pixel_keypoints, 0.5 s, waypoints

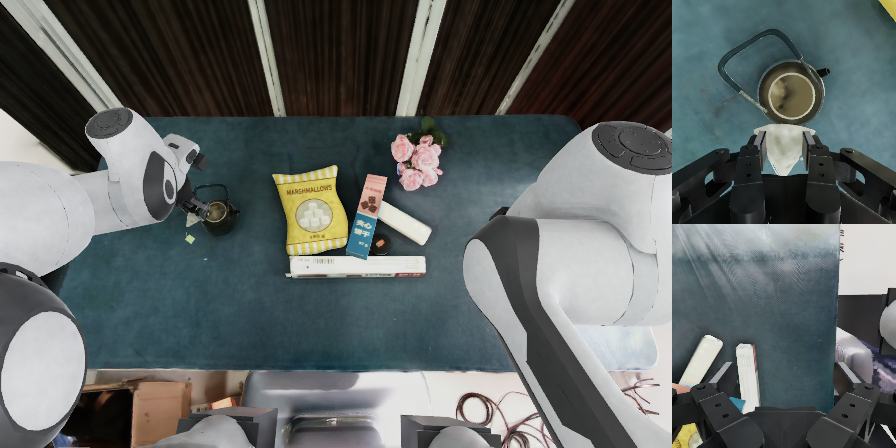R 261 76 602, 2 44 90, -4 90 -43, 85. L -327 -30 844, 3 37 93, 90 39 -18, 31. Camera 872, -1 -41 -91

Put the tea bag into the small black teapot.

L360434559381474553374470546
